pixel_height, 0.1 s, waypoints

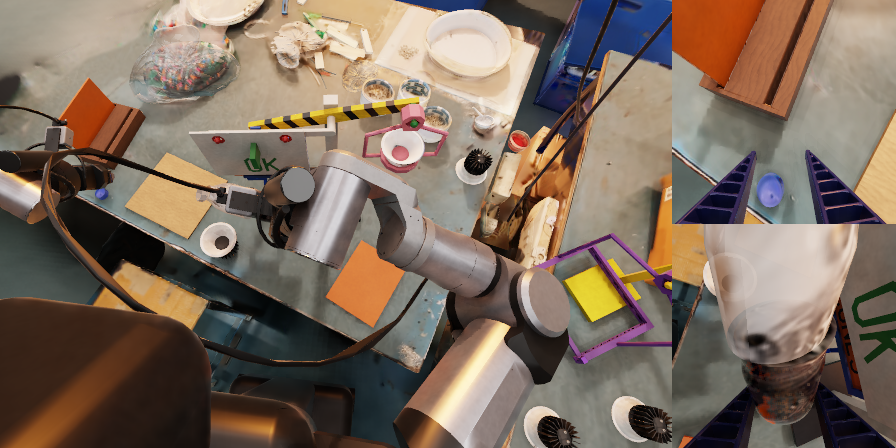R -106 579 243, -43 84 34, 17 -30 94, 49. L -582 723 396, -13 81 57, 99 9 11, 47. Camera 762, 0 94 35, 100 0 0

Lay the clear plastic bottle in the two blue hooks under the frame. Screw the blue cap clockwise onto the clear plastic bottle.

R280210182500500500488 L091184051452510490501
